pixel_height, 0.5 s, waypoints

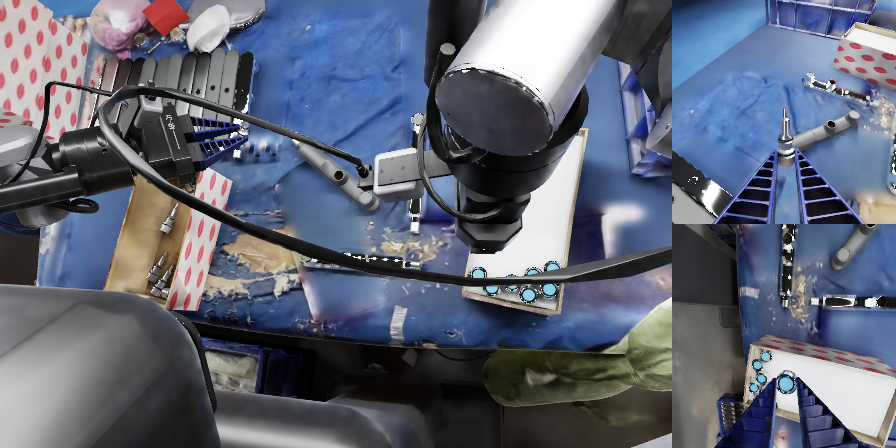R 1 532 118, -22 96 -16, 2 17 99, 22. L -325 578 287, 82 48 33, 39 -3 -92, 19. Camera 707, -28 93 22, 96 29 0

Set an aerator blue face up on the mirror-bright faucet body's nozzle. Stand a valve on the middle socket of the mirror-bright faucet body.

R474222176500500500478 L245157116497514499481
